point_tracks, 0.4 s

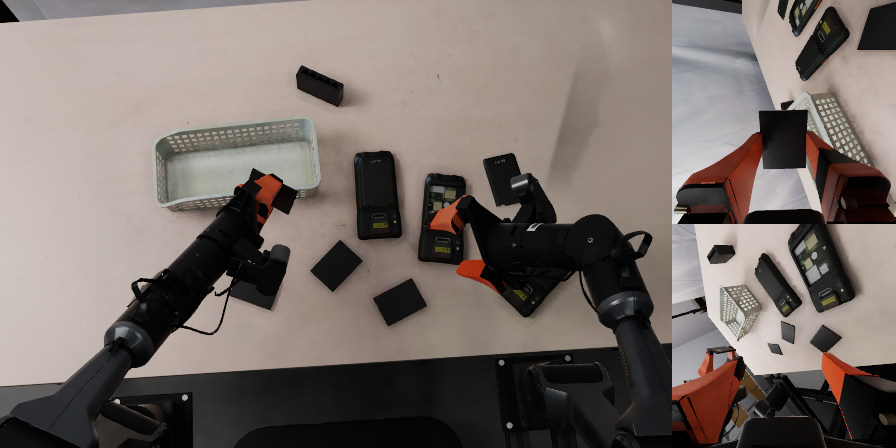R 164 29 956, -65 2 76, 56 69 46, 94. L -97 -39 972, 48 -59 65, -30 58 75, 52. Camera 1105, 0 -26 -96
0: (526.9, 244.7, 0.865)
1: (432.9, 216.4, 0.930)
2: (471.9, 270.8, 0.983)
10: (218.3, 247.9, 0.895)
11: (262.8, 211.4, 0.999)
12: (274.0, 180.5, 0.945)

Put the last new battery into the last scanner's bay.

0: (470.0, 251.7, 0.845)
1: (364.5, 238.2, 0.867)
2: (398.2, 304.2, 0.919)
10: (222.7, 318.0, 0.869)
11: (292.4, 266.1, 0.932)
12: (306.7, 271.0, 0.885)
